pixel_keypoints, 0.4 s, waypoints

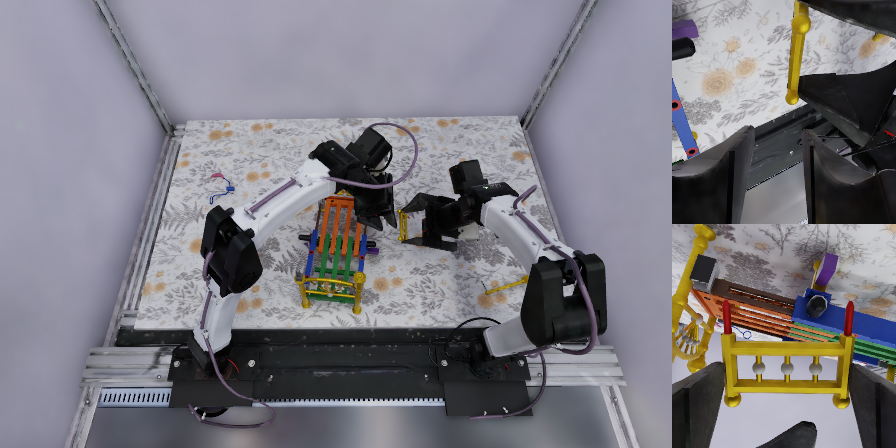R 175 6 941, -45 25 86, -3 96 -29, 76. L 115 -4 892, 52 35 78, 85 -17 -49, 31. Camera 949, -2 -51 -86

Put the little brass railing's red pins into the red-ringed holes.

R605483502570492493570523502 L527466501564490501540497505
